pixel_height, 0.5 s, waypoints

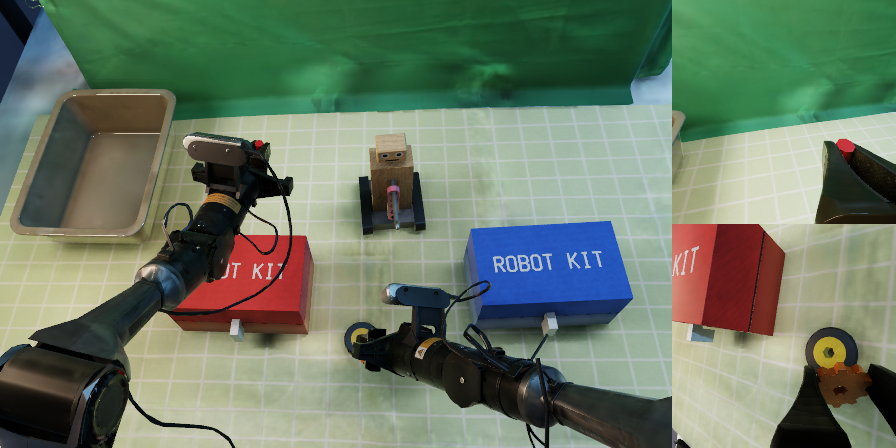R -9 796 252, -50 76 41, 85 51 10, 46. L -172 675 513, 23 30 93, 97 0 -24, 11. Camera 851, -7 87 49, 100 8 0

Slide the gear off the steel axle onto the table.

R384358053465507491454 L259150176500500500489
